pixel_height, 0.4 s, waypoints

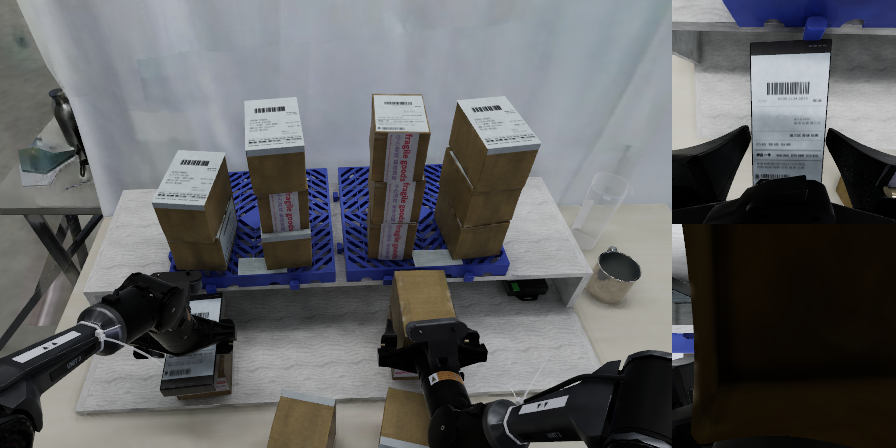R 142 683 443, -4 36 93, -100 0 -5, 99. L -236 710 420, -2 96 26, 100 0 7, 98. Camera 828, 0 71 71, 100 0 0

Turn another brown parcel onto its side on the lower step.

R425327144502502500501 L193348117500500500502
